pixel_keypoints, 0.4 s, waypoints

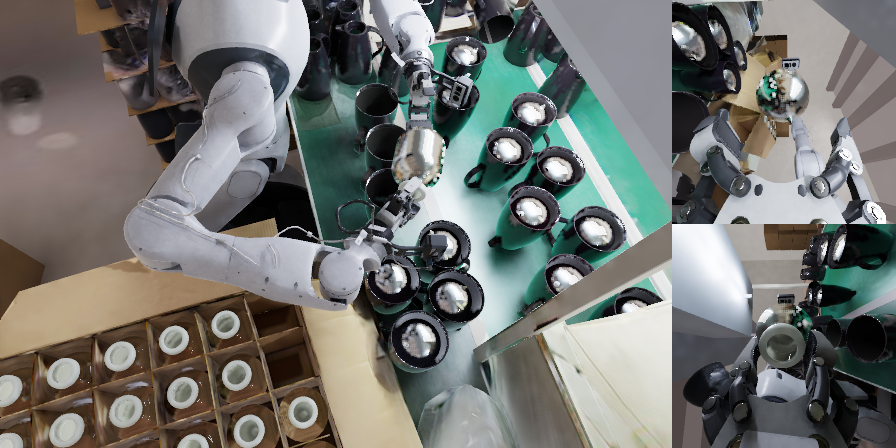R 157 -67 866, 62 -69 38, -2 47 88, 62. L 198 -233 953, 3 89 -45, 0 -45 -89, 120. Camera 1147, 0 -45 -89

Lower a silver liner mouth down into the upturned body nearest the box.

R545507504581437524578453483 L582286498595311495583376501
